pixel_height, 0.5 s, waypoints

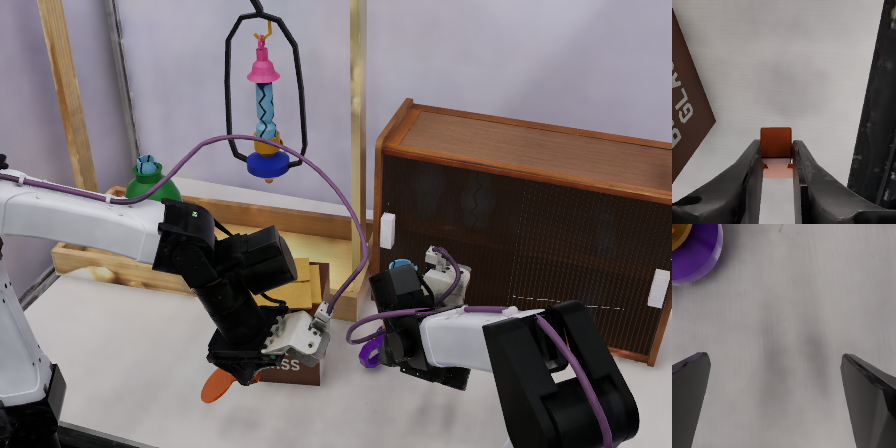R 136 789 821, 32 61 72, 91 1 -42, 76. L -118 750 764, 34 94 8, -29 18 -94, 15. Camera 884, 0 55 83, 100 0 0

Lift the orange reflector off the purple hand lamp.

R402338091531485490499 L198398073501511546485
